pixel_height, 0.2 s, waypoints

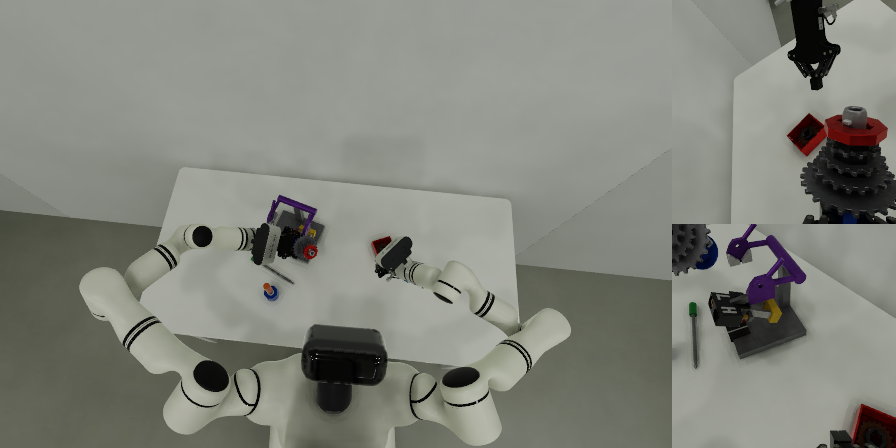R 135 1110 336, -39 82 42, 72 -1 69, 0. L -96 1042 369, 68 70 21, -26 50 -82, 24. Camera 1282, 1 92 38, 100 -1 0

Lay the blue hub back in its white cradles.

R379261172500500500500 L289231256522490526476
